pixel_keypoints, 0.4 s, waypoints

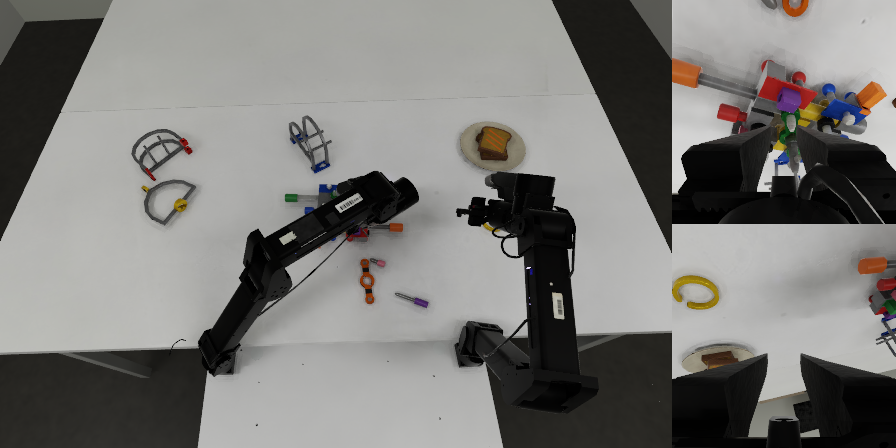R 319 -32 866, -17 -18 97, -98 -8 -18, 29. L 52 -10 951, -18 9 98, -93 32 -20, 25. Camera 908, -2 -49 -87

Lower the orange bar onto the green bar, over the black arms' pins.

R672492500649480499631477501 L549626452528591458546587452
